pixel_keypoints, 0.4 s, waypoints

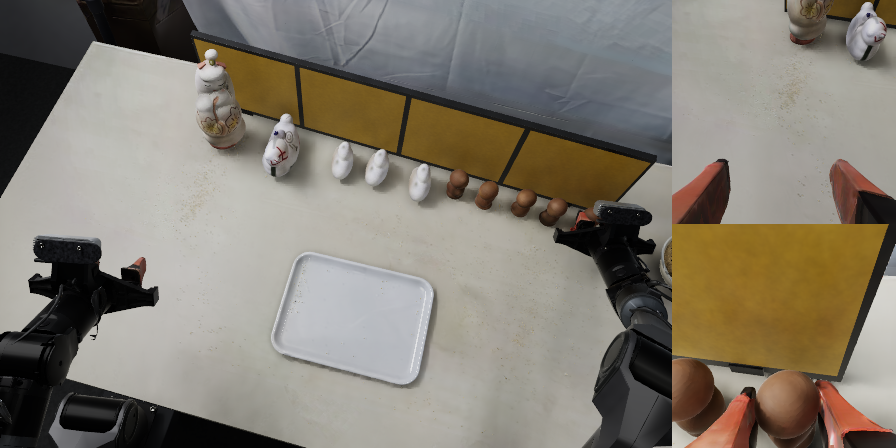R 464 -9 1038, 9 -54 84, 99 11 -4, 36. L -311 57 812, 6 -39 92, 99 10 -3, 57. Camera 985, 0 -43 -90

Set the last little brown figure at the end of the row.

R776550499734489500777496499 L242627500310564500254556500
